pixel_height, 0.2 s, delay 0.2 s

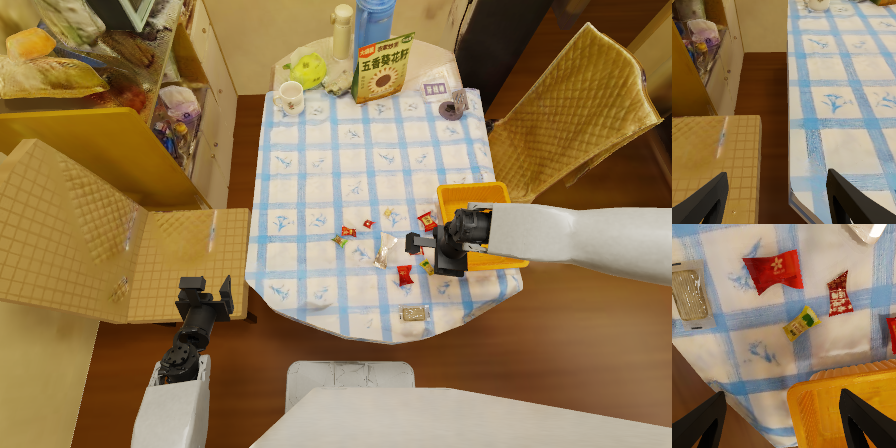R 262 793 248, -1 100 1, 12 -1 99, 69. L -284 771 188, 0 47 89, 100 0 0, 61. Base. Head 0 66. Camera 959, 0 92 40, 100 0 0

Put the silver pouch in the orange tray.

R428256144500467500501 L215281188500500500501 B500500500
